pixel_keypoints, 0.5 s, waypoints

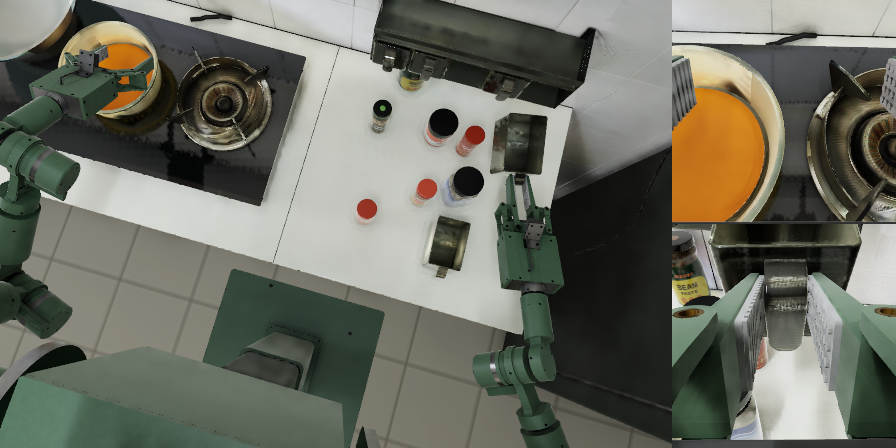R 349 -76 925, 9 -85 52, 100 10 -1, 21. L -403 -327 940, 22 -62 76, 96 26 -7, 85. Base. Camera 1135, 0 -16 -99

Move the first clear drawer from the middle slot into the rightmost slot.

R711505515694425512709426511 L259286500 B500500499
